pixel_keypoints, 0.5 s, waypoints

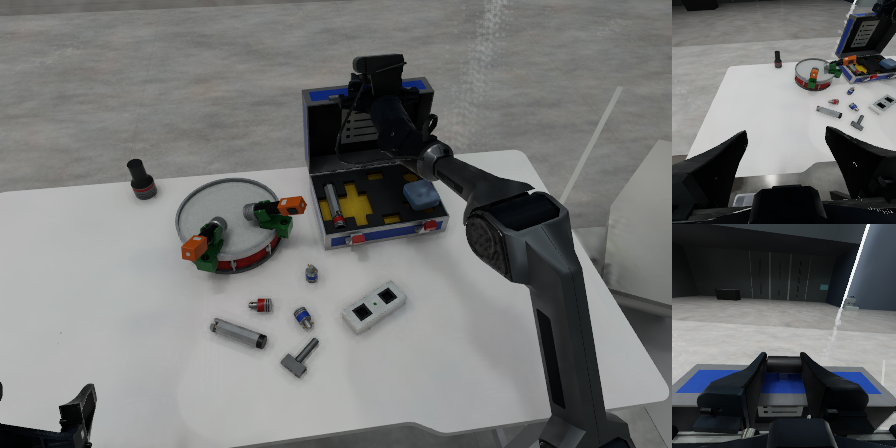R 61 -275 878, -21 -68 71, 98 -15 15, 40. L -318 189 489, -13 -25 96, 99 -9 11, 99. Camera 723, 2 -65 -76

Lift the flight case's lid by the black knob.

R550329503518284503545280502 L135883500
